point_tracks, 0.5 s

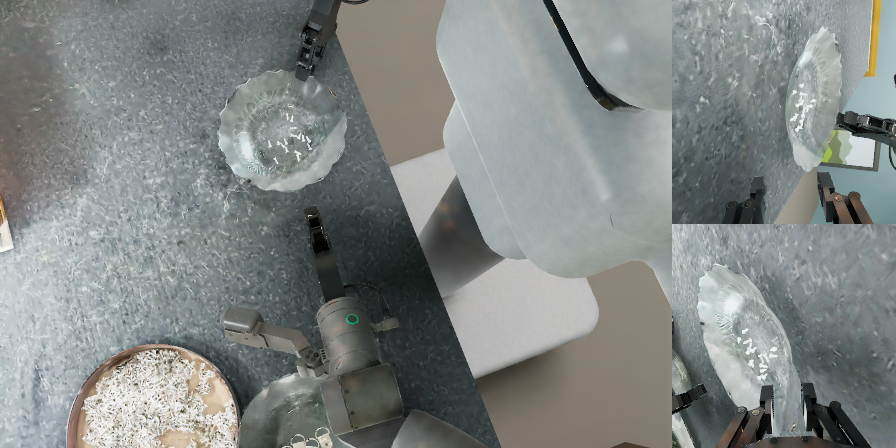R -42 -215 967, -32 81 49, 27 -42 87, 21. L -28 4 897, -23 -71 67, -13 -66 -74, 39. Camera 942, 0 -21 -98
0: (333.0, -14.2, 0.908)
1: (301.4, 73.4, 0.949)
2: (310.5, 66.8, 0.984)
10: (335.4, 299.6, 0.817)
11: (311.0, 212.0, 0.875)
12: (318.0, 241.9, 0.919)

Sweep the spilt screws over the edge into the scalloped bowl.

0: (347.3, -65.2, 0.865)
1: (311.1, 30.3, 0.897)
2: (325.1, 21.8, 0.952)
10: (335.4, 299.7, 0.817)
11: (310.6, 210.9, 0.874)
12: (318.2, 243.1, 0.921)
